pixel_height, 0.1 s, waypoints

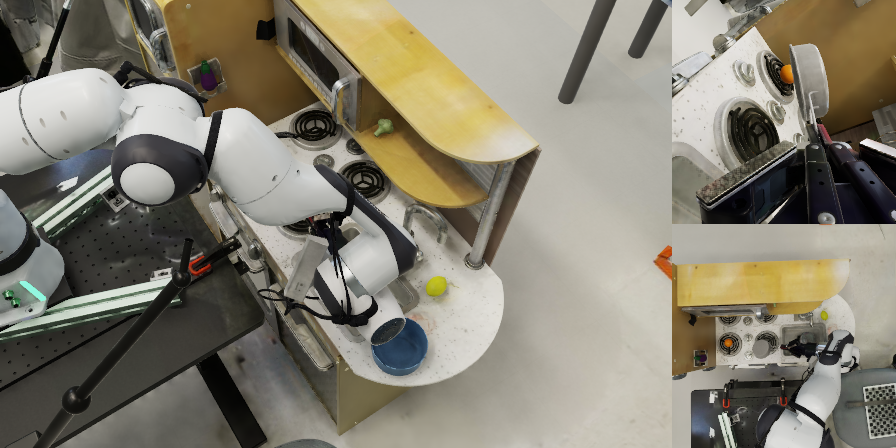R -50 1168 760, -41 29 86, 36 -82 45, 3. Camera 1363, 0 84 54, 100 0 0

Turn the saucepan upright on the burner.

R309218199475514554497
